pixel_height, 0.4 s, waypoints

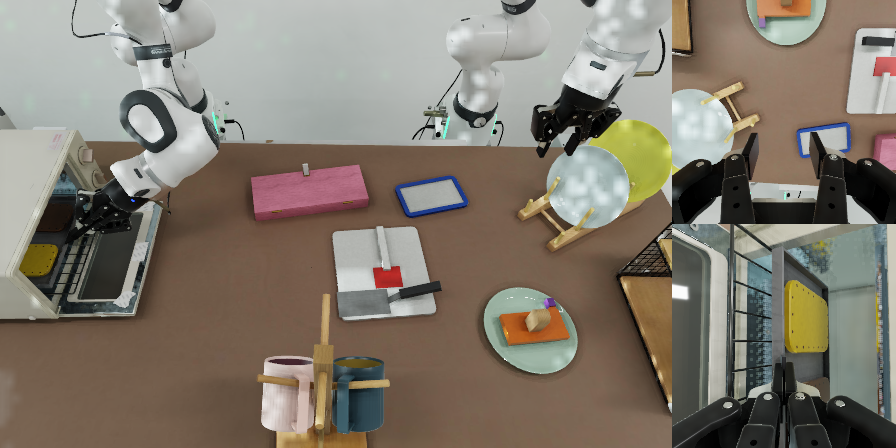R -498 776 541, -79 47 -39, -50 -86 -1, 4. L 403 575 594, 0 100 0, -100 0 -10, 50. Camera 894, 2 81 59, 100 -3 0

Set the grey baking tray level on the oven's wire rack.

R080231109500500497497 L556149318500500500501
